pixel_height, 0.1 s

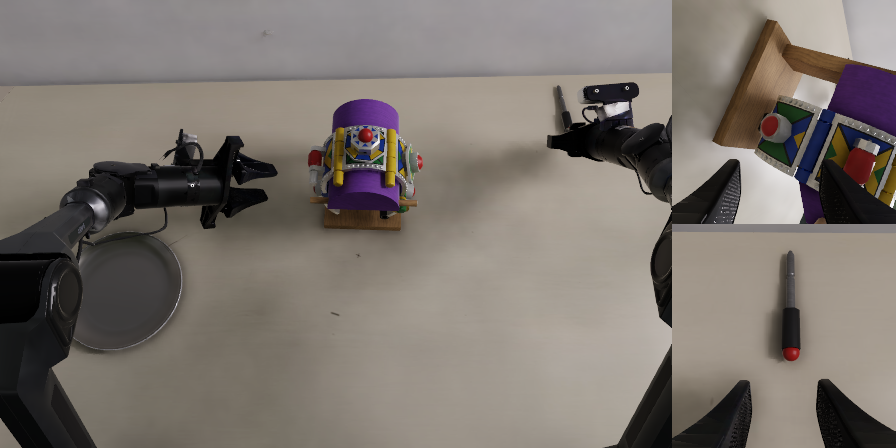R 398 813 546, -3 76 65, 100 2 3, 37. L -133 750 425, 80 51 32, 39 -84 37, 44. Camera 872, -2 90 43, 100 3 0

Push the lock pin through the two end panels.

R584131062503502499499 L262182122500500500501
